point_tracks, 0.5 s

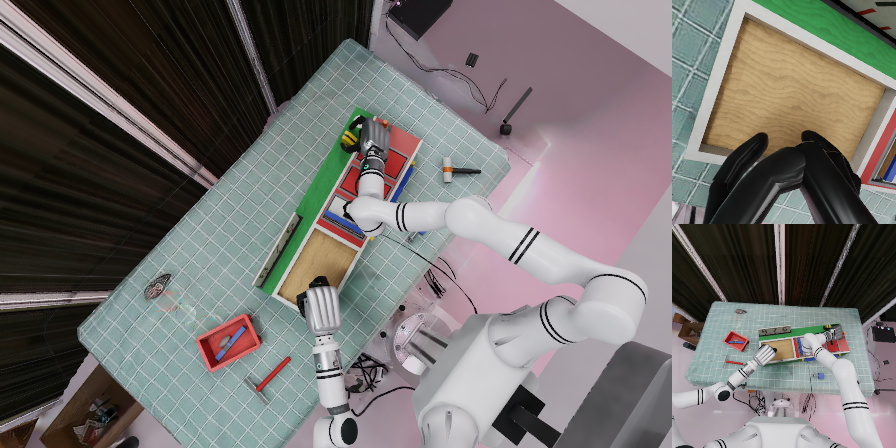R 31 -233 1057, -78 -28 56, 44 -88 17, 44, tips -24 88 126, -44 123 152, -31 77 82, -45 76 74, -65 69 67. L -53 167 973, -2 -19 98, 10 -98 -18, 27, tips 19 96 117, 46 117 143, 39 79 96, 49 70 65, 58 73 48. Camera 1123, -1 -15 -99
0: (385.7, 144.4, 0.990)
1: (342.3, 147.0, 1.051)
2: (352.6, 126.8, 1.062)
3: (-0.024, 0.088, 0.126)
4: (-0.044, 0.123, 0.152)
5: (-0.031, 0.077, 0.082)
6: (-0.045, 0.076, 0.074)
7: (-0.065, 0.069, 0.067)
10: (312.5, 311.7, 0.855)
11: (315.2, 282.9, 0.968)
12: (313.6, 301.1, 0.977)
13: (0.019, 0.096, 0.117)
14: (0.046, 0.117, 0.143)
15: (0.039, 0.079, 0.096)
16: (0.049, 0.070, 0.065)
17: (0.058, 0.073, 0.048)

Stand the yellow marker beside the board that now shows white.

0: (385.0, 144.1, 0.994)
1: (345.3, 140.0, 1.059)
2: (348.7, 133.4, 1.063)
3: (-0.022, 0.092, 0.120)
4: (-0.043, 0.110, 0.149)
10: (296.4, 345.4, 0.839)
11: (303.1, 308.9, 0.949)
12: (305.2, 329.6, 0.961)
13: (0.019, 0.096, 0.116)
14: (0.046, 0.116, 0.143)
